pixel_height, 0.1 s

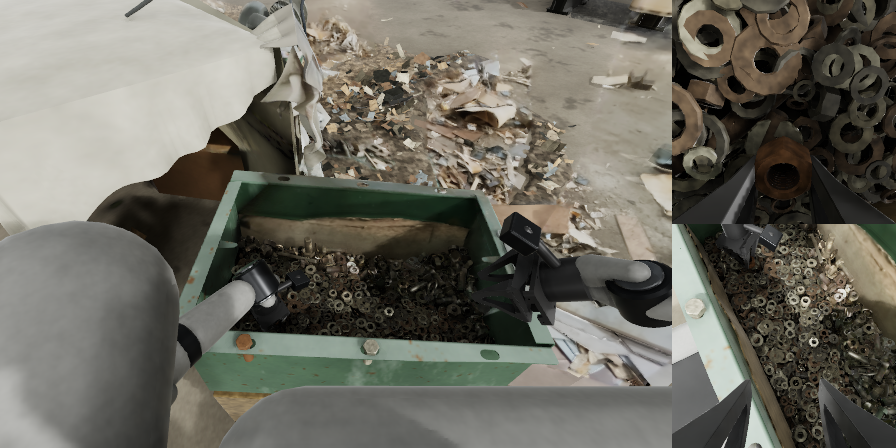R 226 439 288, -65 67 35, 48 0 88, 42. L -151 725 380, 8 99 7, 62 0 -78, 30. Base. Camera 779, 0 72 69, 100 1 0

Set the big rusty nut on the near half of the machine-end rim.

R483286340500500500501 L274320060500500500470 B500500500
